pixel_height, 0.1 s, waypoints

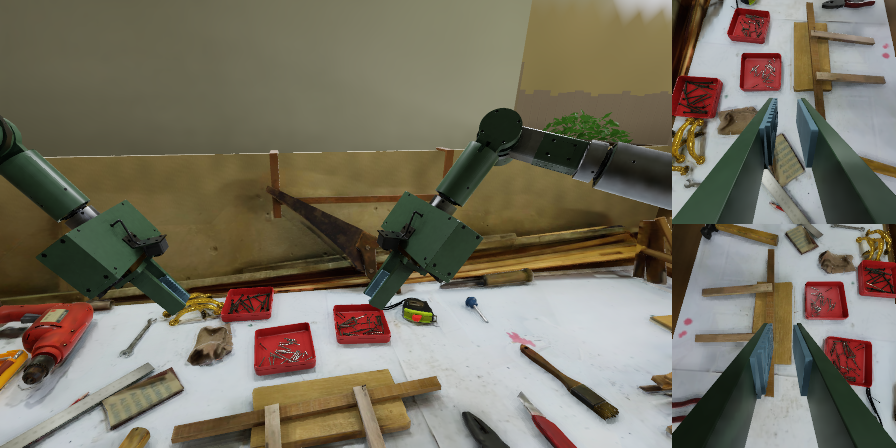R 60 250 412, -56 82 -11, -21 -1 98, 18. L -234 254 405, 56 82 11, 19 -1 -98, 17. Base. Camera 429, 0 32 95, 100 0 0

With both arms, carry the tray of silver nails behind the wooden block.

done
